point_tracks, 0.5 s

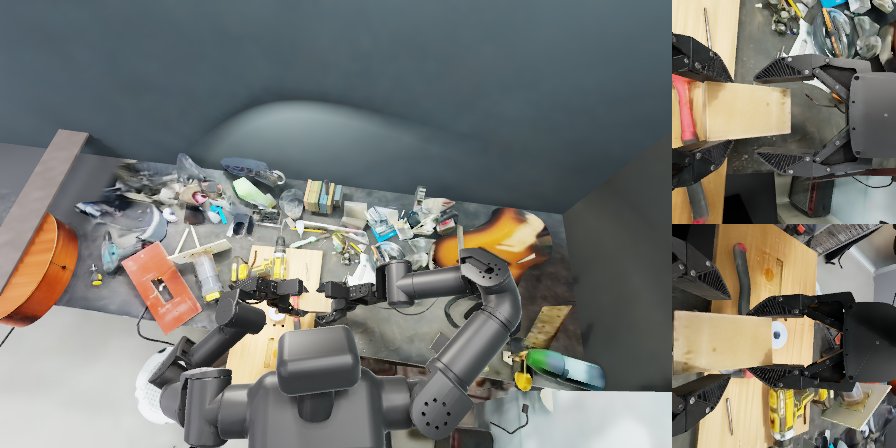R -64 270 1160, -71 31 64, 1 -90 44, 85. L -104 269 1159, 57 36 74, -1 90 -44, 62. Camera 1308, 0 -44 -90
0: (342.7, 297.0, 1.084)
1: (316.9, 318.6, 1.137)
2: (317.9, 287.9, 1.183)
10: (281.3, 295.5, 1.070)
11: (305.0, 314.9, 1.141)
12: (306.1, 290.9, 1.176)

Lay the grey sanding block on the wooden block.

0: (350.0, 297.7, 1.083)
1: (323.8, 315.4, 1.142)
2: (324.7, 291.4, 1.178)
10: (274.1, 296.0, 1.077)
11: (298.4, 312.2, 1.151)
12: (299.5, 294.7, 1.177)
